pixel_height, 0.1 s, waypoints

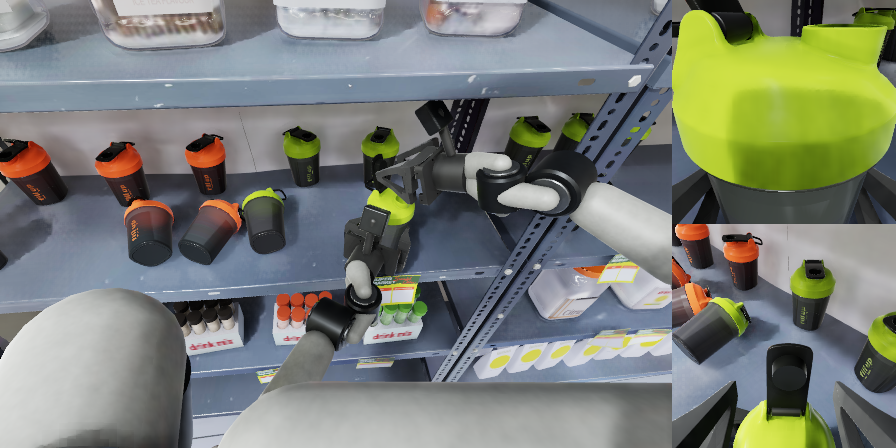R 101 340 464, -71 37 59, 64 0 77, 61. L 108 472 456, 46 4 89, 89 0 -46, 75. Base. Camera 532, 1 72 70, 100 -1 0

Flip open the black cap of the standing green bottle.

R396168194499500500501 L387226059500500501488 B500500500
